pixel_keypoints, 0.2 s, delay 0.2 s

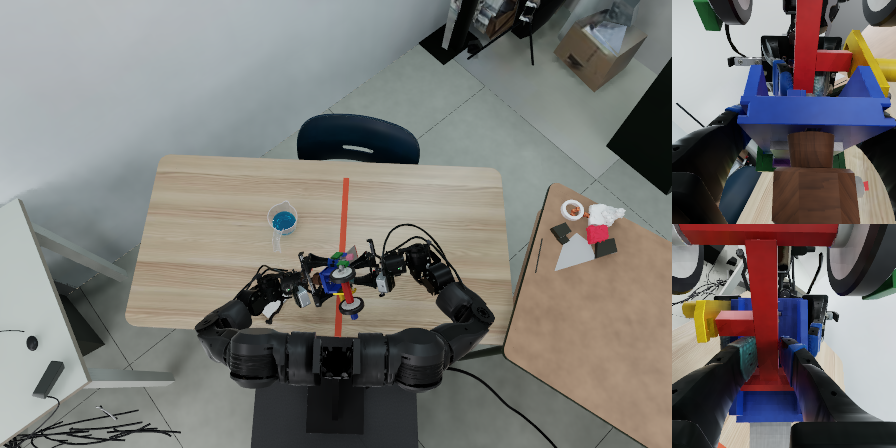R 28 134 1100, -97 24 3, -23 -90 -37, 13. L 6 134 1115, 96 -21 -20, 27 89 37, 60. Camera 1324, -1 -35 -94

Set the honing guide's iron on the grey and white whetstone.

R556561500513588502508566498 L459588500504586493500567507
